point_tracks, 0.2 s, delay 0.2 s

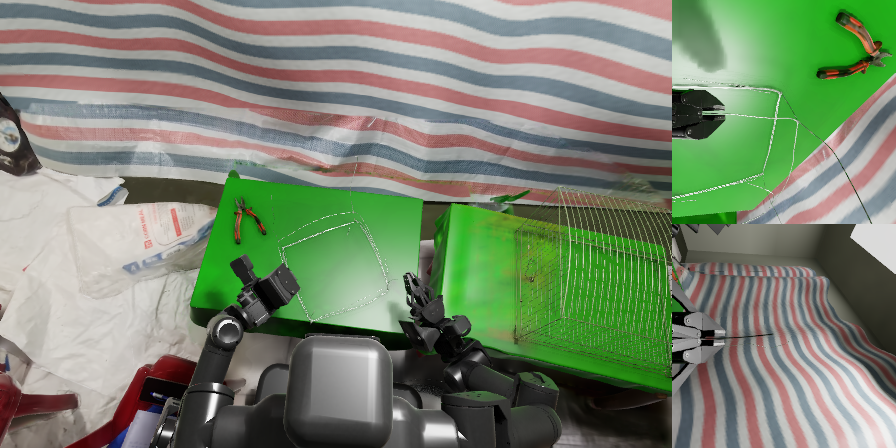R 199 145 1184, -49 -87 0, 81 -46 36, 2. L -148 150 1320, 29 -32 90, 78 -46 -42, 4. Camera 1340, 1 -43 -90
0: (431.3, 316.0, 1.185)
1: (406.4, 279.6, 1.181)
2: (412.4, 275.5, 1.188)
10: (270.0, 292.0, 1.212)
11: (289.8, 272.1, 1.315)
12: (284.1, 275.3, 1.325)

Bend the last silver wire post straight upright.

0: (425.6, 309.7, 1.158)
1: (396.2, 274.1, 1.182)
2: (402.0, 270.3, 1.188)
10: (270.3, 292.4, 1.212)
11: (289.9, 272.8, 1.316)
12: (285.0, 275.5, 1.324)
